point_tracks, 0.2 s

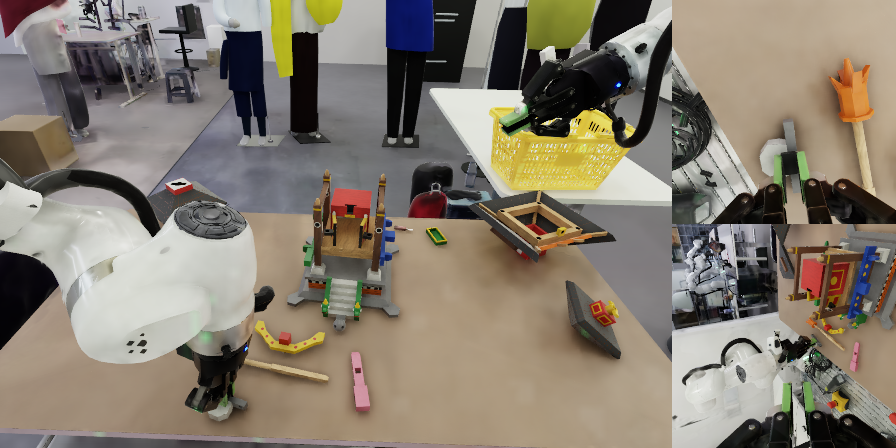R 280 -159 590, -88 46 14, 45 69 57, 12. L -175 263 574, -15 78 61, 33 -54 78, 15. Camera 577, 2 -82 -57
0: (584.2, 86.1, 0.573)
1: (509.3, 115.8, 0.581)
2: (512.9, 132.9, 0.599)
10: (220.5, 348.9, 0.501)
11: (229.8, 383.5, 0.588)
12: (217.0, 403.8, 0.560)

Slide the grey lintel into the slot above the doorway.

0: (584.2, 86.1, 0.573)
1: (509.2, 115.8, 0.581)
2: (512.9, 132.9, 0.599)
10: (219.3, 343.9, 0.495)
11: (226.1, 383.8, 0.576)
12: (218.8, 395.4, 0.560)
